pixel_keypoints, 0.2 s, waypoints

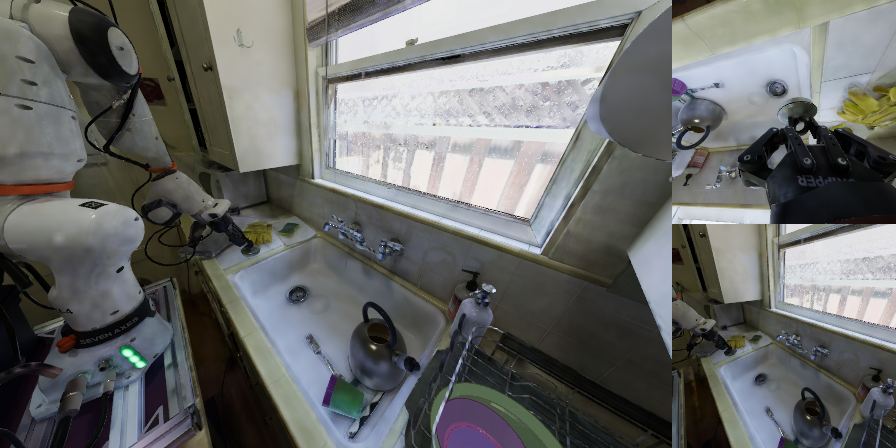R -352 80 787, 44 65 62, -48 -41 77, 33. Camera 556, 1 -88 -47

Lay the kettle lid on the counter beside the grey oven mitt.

R382499533406529545406525513
